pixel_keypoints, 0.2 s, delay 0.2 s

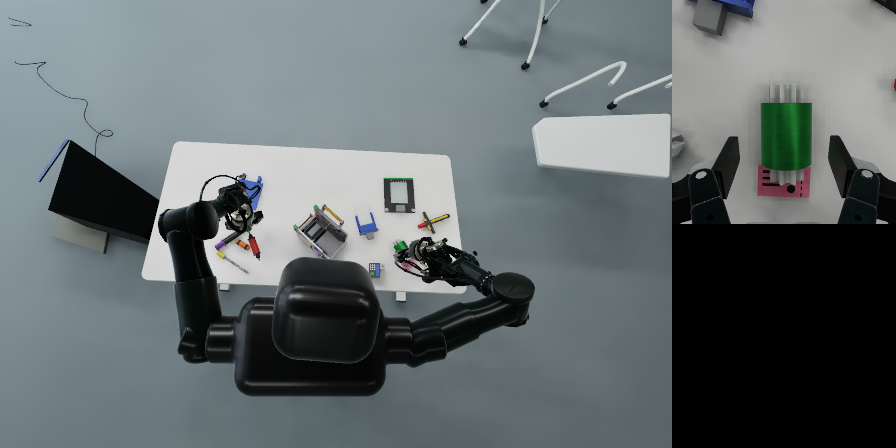R 258 92 1251, -18 2 98, 87 -47 17, 68. L -325 12 1237, -11 33 94, 92 -32 22, 17. Camera 1283, 1 -31 -95

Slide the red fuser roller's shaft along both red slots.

R582540500 L410476468421488472416493476
